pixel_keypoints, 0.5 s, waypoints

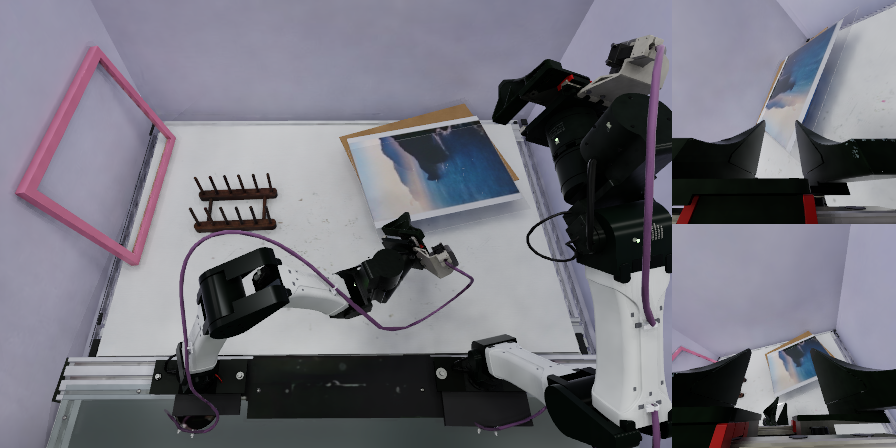R 286 -187 579, 4 -87 49, 95 19 24, 93. L 168 2 893, 60 -68 43, 49 73 47, 46. Camera 946, 0 -51 -86

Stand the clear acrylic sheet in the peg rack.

R716404500 L554561506594526498583488494
